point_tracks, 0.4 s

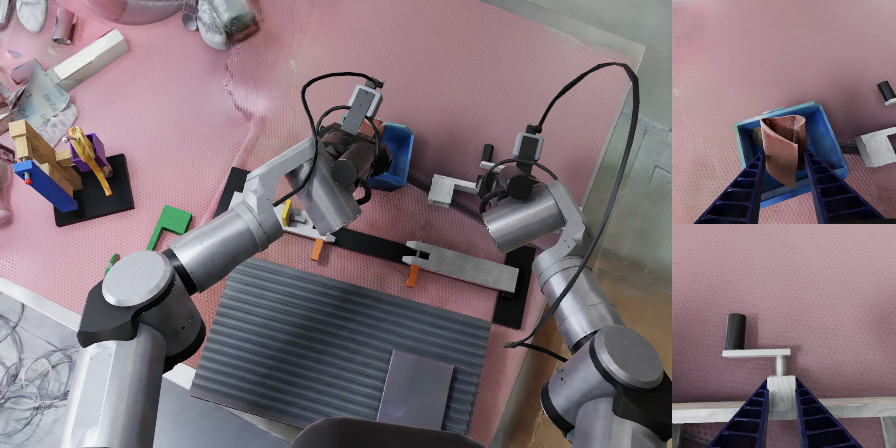R 315 -71 1172, 14 -28 95, 97 23 -8, 25. L 54 -145 1091, 30 -37 88, 91 40 -14, 41. Camera 1105, 0 -32 -95
0: (515.9, 201.4, 1.058)
1: (495.6, 182.4, 1.174)
2: (519.8, 187.9, 1.170)
10: (347.7, 158.6, 0.985)
11: (383.7, 145.7, 1.086)
12: (351.1, 132.3, 1.095)

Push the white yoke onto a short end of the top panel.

0: (515.9, 201.4, 1.058)
1: (502.3, 183.9, 1.173)
2: (513.1, 186.4, 1.171)
10: (349.6, 162.3, 1.011)
11: (373.8, 145.1, 1.116)
12: (363.4, 140.7, 1.118)
